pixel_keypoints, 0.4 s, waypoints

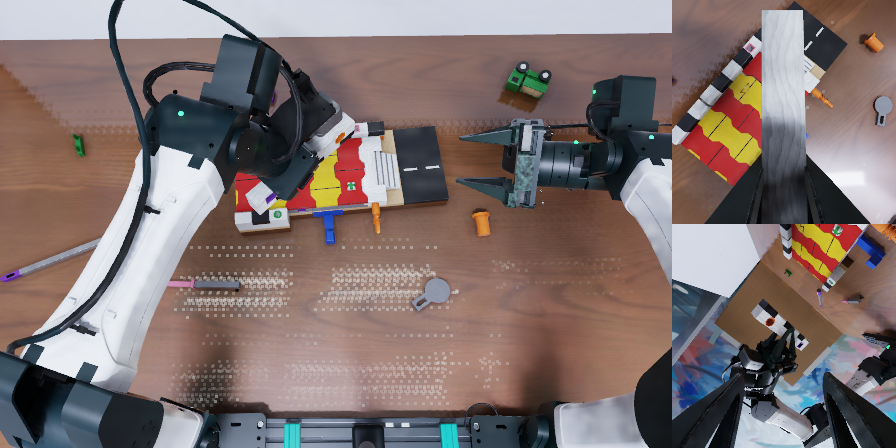R 170 -84 617, -94 -10 32, 2 94 35, 55. L -45 -83 644, 38 0 93, 70 65 -29, 22. Camera 794, -2 -35 -93

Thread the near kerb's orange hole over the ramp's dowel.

R725413508630360504625449504 L434366520495382506485367497
